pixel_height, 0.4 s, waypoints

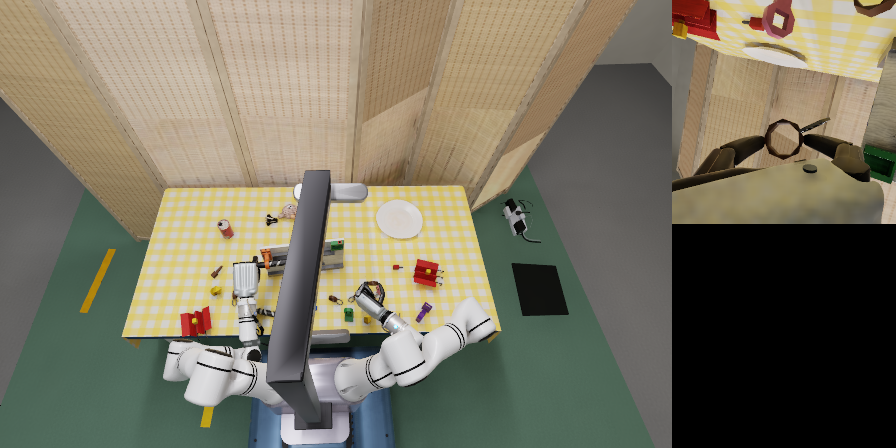R 143 1207 503, 28 21 94, -95 22 23, 36, tips -7 71 134, -6 129 141, -14 89 85, -32 88 81, -51 93 79. L -271 1170 557, 24 64 73, -9 -74 67, 22, tips 13 73 133, 16 119 139, 20 86 84, 37 87 77, 56 94 73. Camera 1365, 1 85 53, 100 -1 0

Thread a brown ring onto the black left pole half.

R361280176505476487464i500500500m500500500 L258266195500500500478t500500500i500500500
